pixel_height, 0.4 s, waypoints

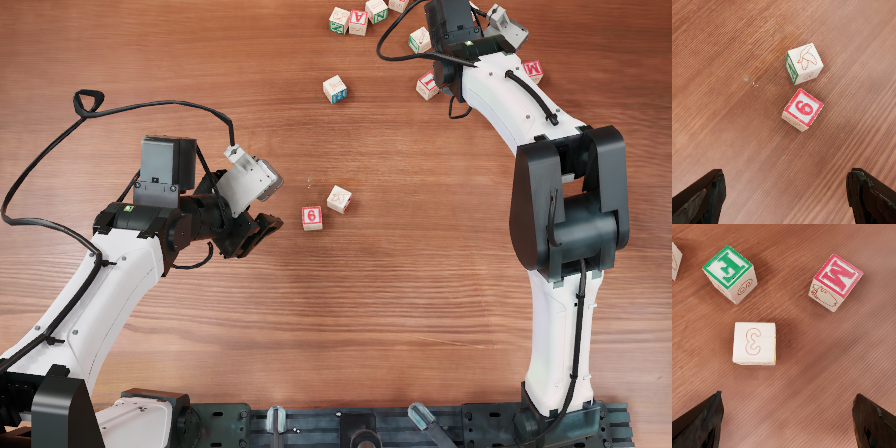R 229 803 506, 42 79 45, 75 -2 -67, 68. L -116 761 268, 53 77 35, 62 -8 -78, 60. Camera 876, -1 95 31, 100 1 0

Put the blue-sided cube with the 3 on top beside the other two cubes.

R478069075502502500499 L220213126499456507501
